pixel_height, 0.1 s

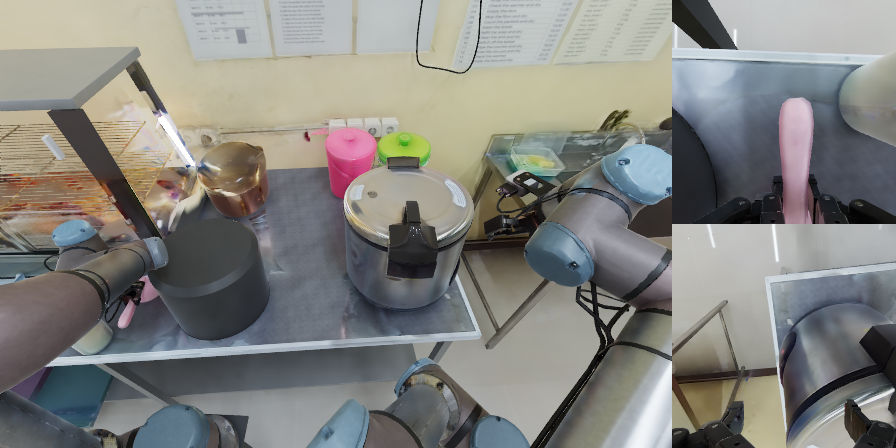R 382 495 438, 2 89 46, -100 0 4, 87. L -631 823 464, -4 100 -1, -100 -4 -6, 23. Camera 916, 0 72 69, 100 0 0

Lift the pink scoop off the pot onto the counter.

L135303076500500500477
